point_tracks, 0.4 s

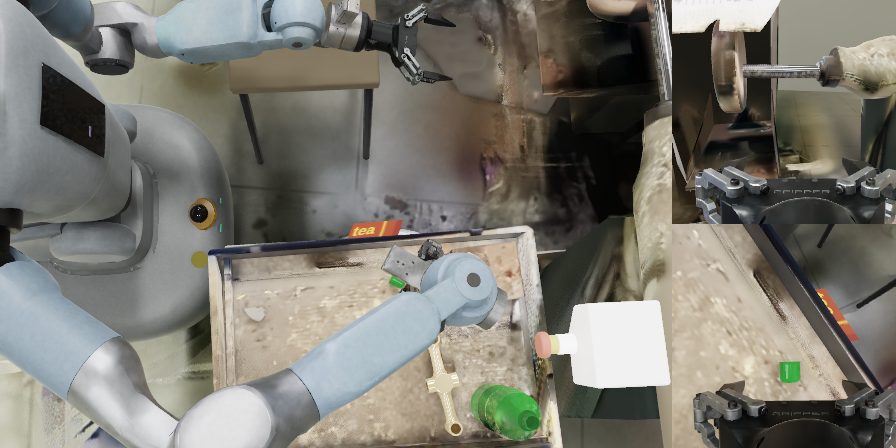R 121 98 1116, -12 4 99, 48 -87 10, 104. L 217 -314 1161, 96 13 24, -9 98 -19, 104. Camera 1656, 0 -18 -98
0: (422.1, 283.0, 0.997)
1: (387.9, 310.6, 1.110)
2: (420.9, 248.8, 1.122)
10: (393.1, 39.2, 1.132)
11: (453.0, 84.1, 1.149)
12: (456.5, 21.6, 1.172)

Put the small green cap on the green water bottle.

0: (422.3, 283.3, 0.999)
1: (388.6, 310.4, 1.112)
2: (420.4, 250.3, 1.124)
